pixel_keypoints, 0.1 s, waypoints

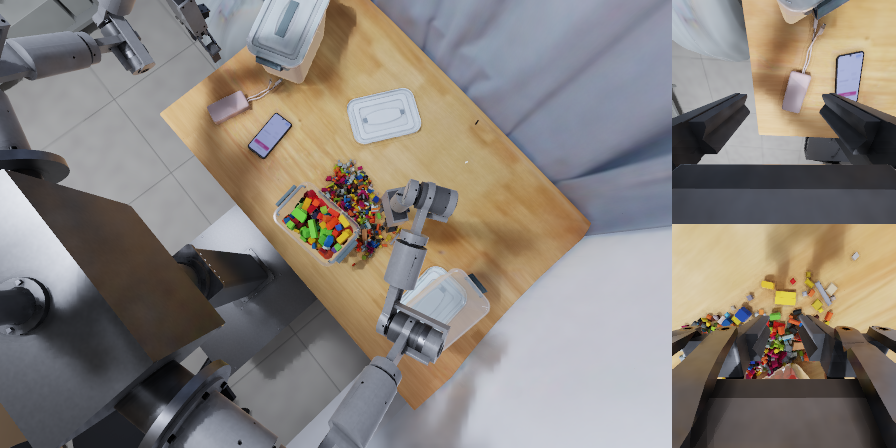R 159 -23 1021, 0 13 99, 19 97 -13, 34. L -373 -506 909, -4 10 99, 67 74 -5, 74. Camera 1100, 1 -13 -99

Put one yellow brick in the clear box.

R560483545552479541555507539 L354192500
